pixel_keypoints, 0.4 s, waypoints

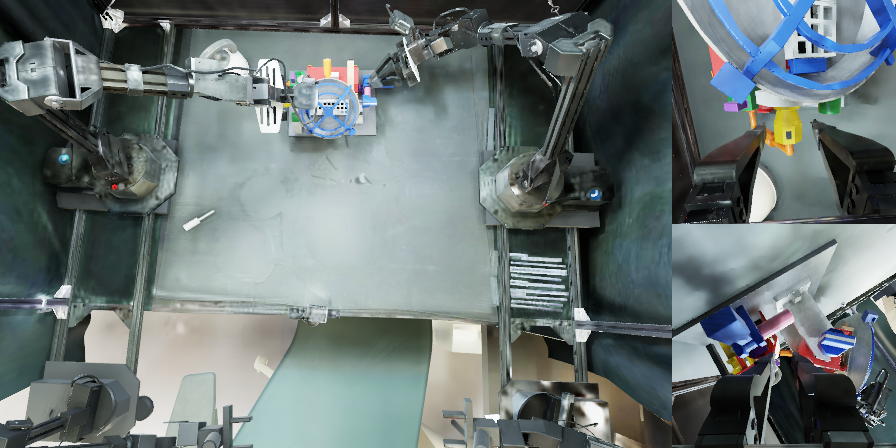R 89 -345 1020, -87 35 36, 1 73 -68, 14. L -124 -290 998, 25 -17 95, -1 98 18, 43. Camera 1016, 0 -18 -98

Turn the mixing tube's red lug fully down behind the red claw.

R583252500536282503537294498 L427308500448324496448311504
